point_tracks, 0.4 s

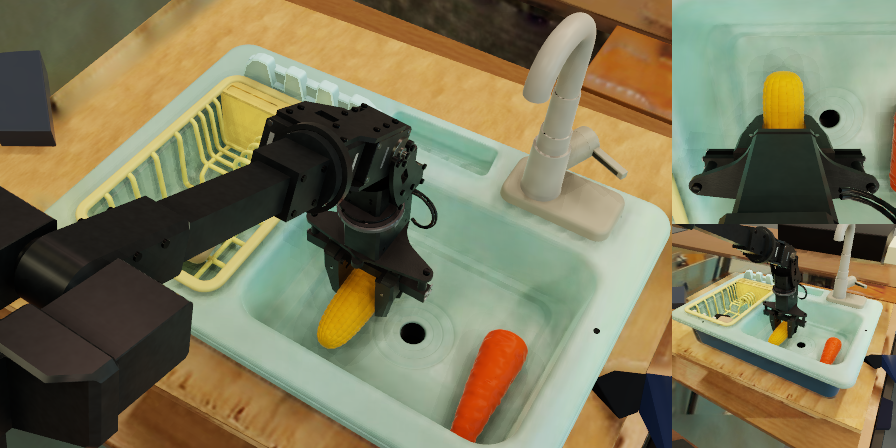R 23 47 644, 1 61 79, 83 44 -34, 31. Camera 556, 0 -63 -78
0: (370.7, 184.2, 0.549)
1: (338.1, 271.2, 0.653)
2: (395.4, 302.5, 0.635)

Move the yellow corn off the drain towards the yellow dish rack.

0: (361.7, 188.2, 0.557)
1: (339.8, 277.5, 0.659)
2: (380.0, 299.5, 0.646)
